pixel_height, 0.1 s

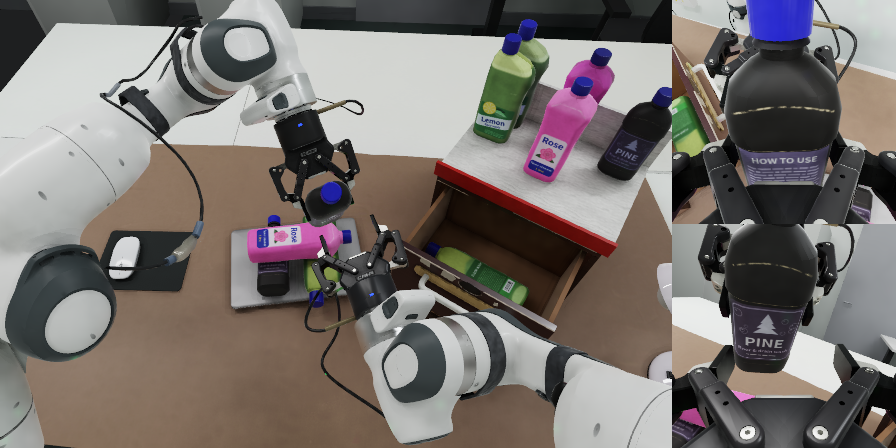R 12 628 467, -29 -6 95, 93 -25 27, 88. L -16 603 483, 34 69 -64, -92 13 -36, 74. Camera 924, -1 80 60, 100 1 0

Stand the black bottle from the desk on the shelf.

R344226288498499496500 L331200346497507485478
